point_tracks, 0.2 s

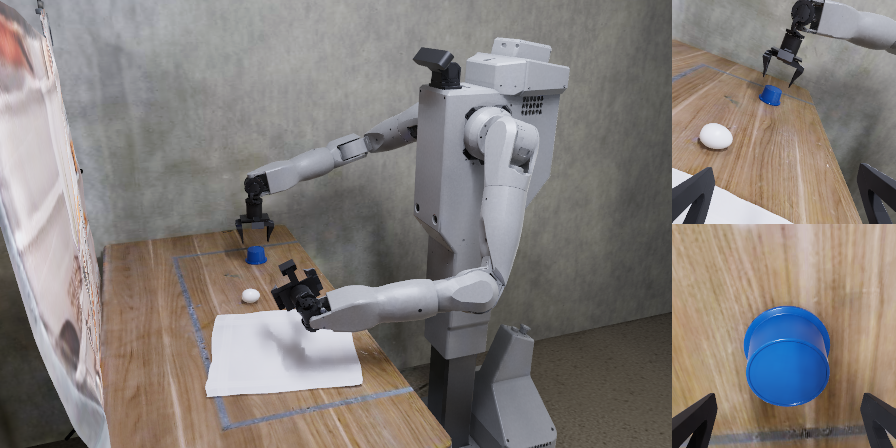R -297 58 2233, -1 94 34, -97 7 -23, 89. L -127 161 1733, -33 -33 88, 88 -44 16, 89. Base. Head 0 50. Camera 904, 0 -94 -34
0: (254.1, 208.8, 2.192)
1: (270.1, 238.6, 2.245)
2: (240.4, 240.9, 2.220)
10: (303.1, 299.1, 1.627)
11: (308.4, 271.7, 1.742)
12: (274.2, 289.3, 1.725)
base: (0.000, 0.000, 0.000)
head: (0.000, 0.877)

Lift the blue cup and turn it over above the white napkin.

0: (254.1, 212.7, 2.199)
1: (270.4, 242.1, 2.253)
2: (240.7, 244.7, 2.229)
10: (303.0, 299.1, 1.627)
11: (308.4, 271.7, 1.742)
12: (274.2, 289.3, 1.725)
